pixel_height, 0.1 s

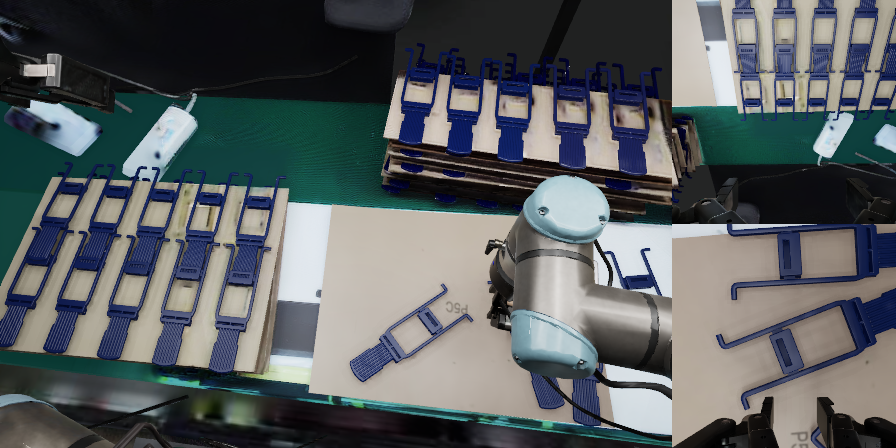R 210 731 236, 0 100 0, -23 0 -97, 40. L -293 339 331, 7 88 47, -99 1 13, 88. Camera 779, -6 88 47, 100 6 0

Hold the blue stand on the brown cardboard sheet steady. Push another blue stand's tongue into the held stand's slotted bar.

R516304047500472500501
